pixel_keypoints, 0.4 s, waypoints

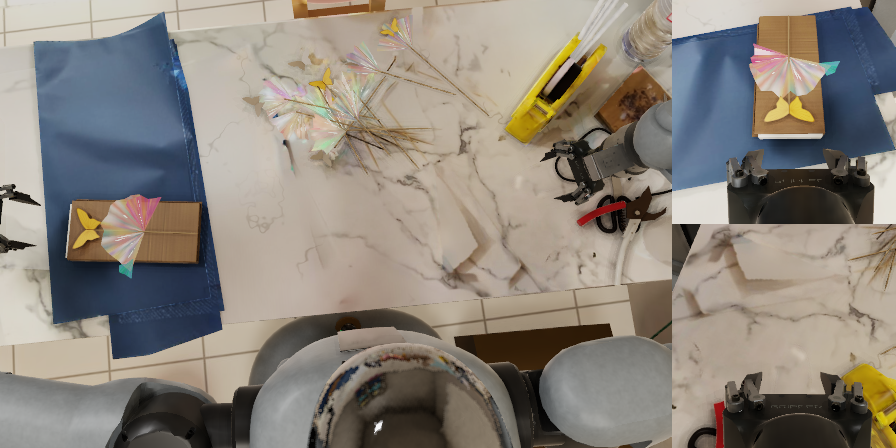R 396 -83 1230, -29 14 95, -35 -93 3, 70. L -542 1 1196, 42 17 89, -2 98 -18, 73. Camera 1271, 0 -18 -98

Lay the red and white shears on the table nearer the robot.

R823444477796501477776439487 L145483500199537500204466500
